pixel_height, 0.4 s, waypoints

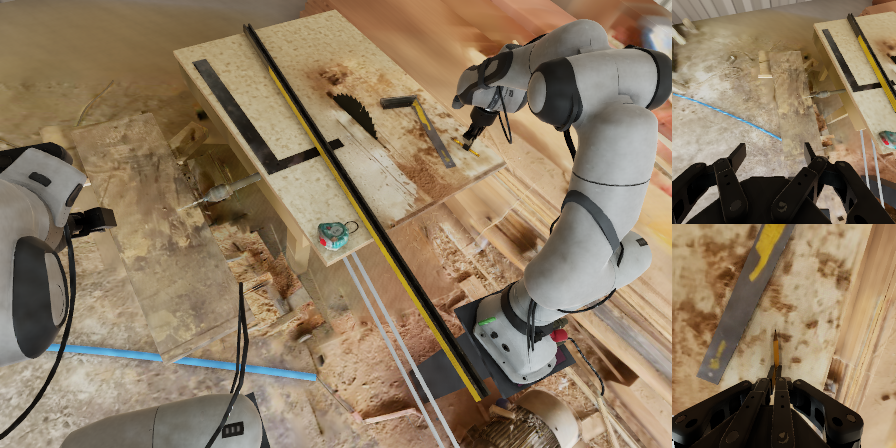R 558 955 905, 1 100 -6, 68 4 73, 6. L -344 595 308, -19 88 43, 92 1 38, 88. Camera 992, 11 85 51, 99 -12 0

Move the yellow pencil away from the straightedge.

R467145037500499500494 L070233397500500500501
